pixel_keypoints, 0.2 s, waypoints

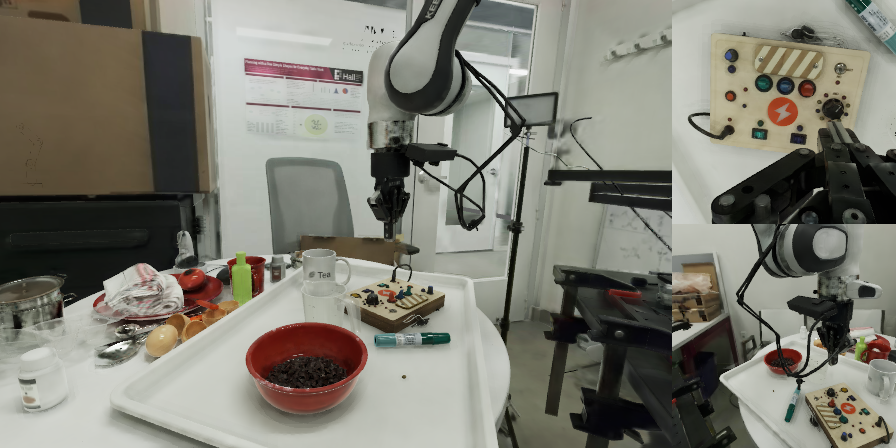R 107 23 650, 3 98 18, -65 16 -75, 0. Camera 312, 1 -98 -17

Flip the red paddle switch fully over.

R550453537552538534546541535
